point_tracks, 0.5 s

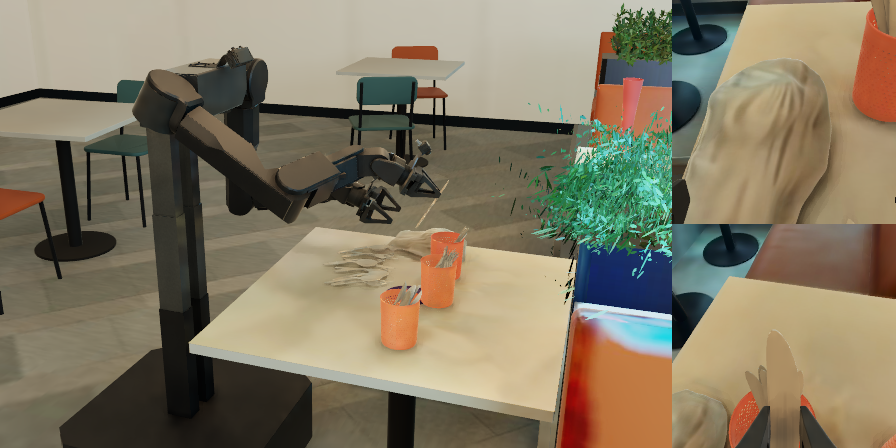R 256 -81 1945, 88 46 15, -6 41 -91, 14. L 162 -29 2166, 88 45 -13, -31 35 -88, 99. Camera 833, 0 -94 -34
0: (395.4, 170.7, 1.926)
1: (435.3, 190.2, 1.960)
2: (436.2, 195.1, 1.929)
10: (355.4, 195.2, 2.182)
11: (387.4, 221.1, 2.114)
12: (397.5, 207.1, 2.219)

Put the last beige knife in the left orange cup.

0: (410.0, 182.8, 1.953)
1: (451.9, 194.9, 1.984)
2: (453.9, 198.2, 1.958)
